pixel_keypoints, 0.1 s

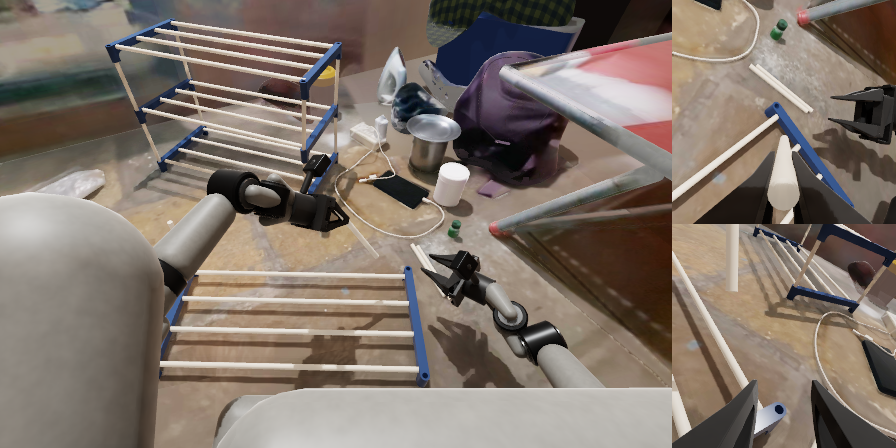R 211 90 744, -71 -35 60, 58 -78 22, 34. L 13 -10 686, 75 17 64, 63 11 -77, 10. Base. Camera 747, 1 -69 -72

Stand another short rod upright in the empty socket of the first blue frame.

R648601494589580492602547495 L435492460485512487478510474 B500500500
